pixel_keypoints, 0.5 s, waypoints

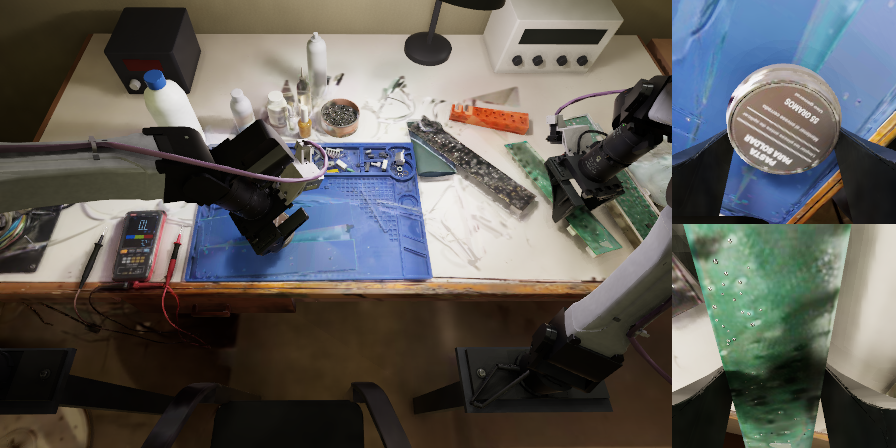R 452 -25 714, -14 45 88, 95 -19 25, 59. L -123 11 664, 32 24 92, 55 74 -39, 74. Camera 628, 1 -49 -87

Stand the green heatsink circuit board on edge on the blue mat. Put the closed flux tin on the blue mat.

R781429500718486503744477497 L396493524444544523424495516
